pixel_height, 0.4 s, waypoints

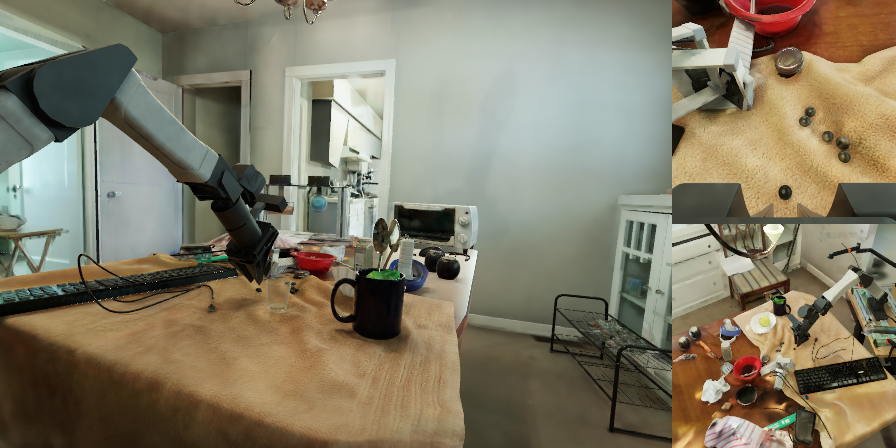R -168 193 713, 26 72 64, 89 7 -45, 20. Camera 235, 0 9 100, 100 -5 0

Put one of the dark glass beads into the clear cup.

R258283030500500500501
